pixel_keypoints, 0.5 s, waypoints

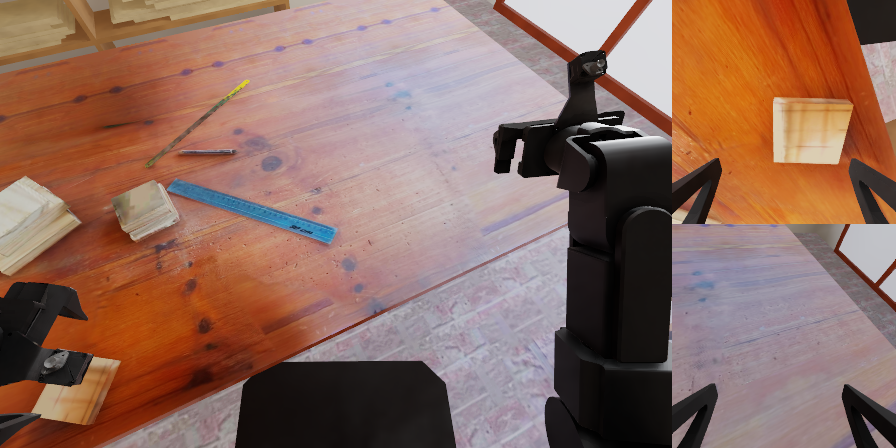R 297 -134 449, 9 -46 88, 99 -8 -14, 99. L -322 158 339, -1 48 88, -10 87 -48, 99. Base. Camera 433, 0 -49 -87

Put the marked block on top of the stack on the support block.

R747399500655374499737360501 L113727482179833482244648491 B500500500
